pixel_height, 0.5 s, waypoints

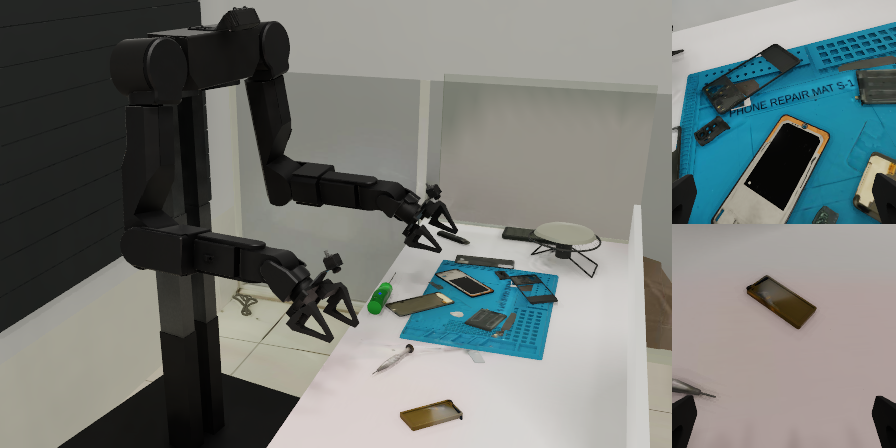R 9 674 1275, 70 53 -48, -48 -15 -87, 99. L 267 673 1736, 78 52 -36, -50 15 -85, 99. Base. Camera 797, 0 34 94, 100 0 0

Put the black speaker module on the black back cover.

R341328123500500500500 B524498489
